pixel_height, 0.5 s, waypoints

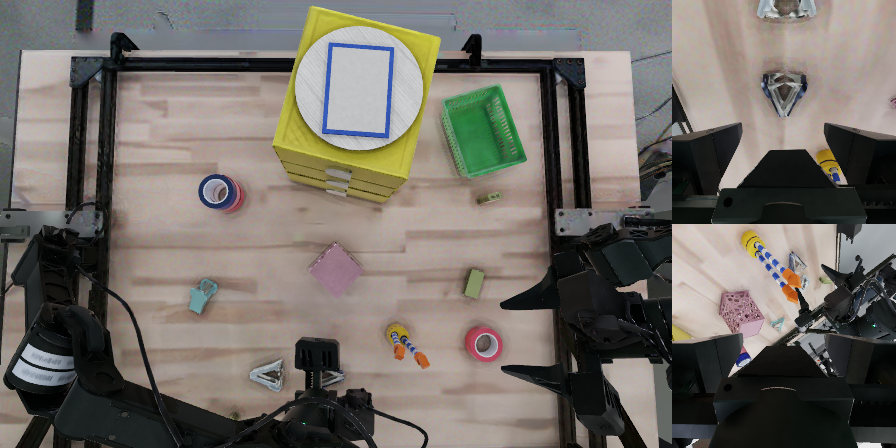R 221 451 -101, -74 65 -19, -27 -54 -80, 78. L -5 619 -222, 21 98 0, 1 0 100, 78. Camera 699, 2 100 8, 100 -2 0

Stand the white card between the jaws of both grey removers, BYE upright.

R512336248500500500501 L319313154495471500501
